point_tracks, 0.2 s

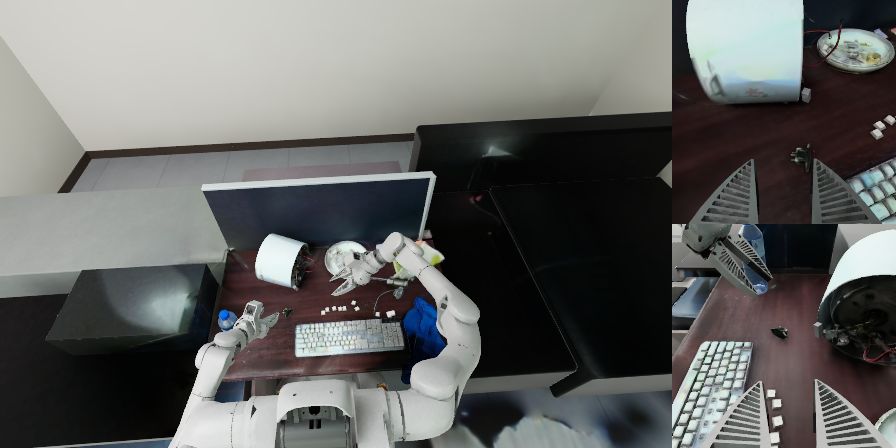R -5 252 1337, -68 54 49, -14 -75 64, 49. L -261 350 1312, 20 -5 98, 95 23 -18, 55. Camera 1339, -3 -65 -76
0: (356.2, 272.7, 1.278)
1: (336.0, 294.5, 1.315)
2: (333.7, 279.3, 1.359)
10: (256.3, 323.3, 1.195)
11: (278.4, 315.6, 1.305)
12: (260.8, 310.2, 1.319)

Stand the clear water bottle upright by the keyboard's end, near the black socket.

0: (356.1, 272.7, 1.278)
1: (336.0, 294.6, 1.314)
2: (333.6, 279.2, 1.359)
10: (248.0, 335.2, 1.139)
11: (270.9, 322.2, 1.253)
12: (249.1, 318.7, 1.261)
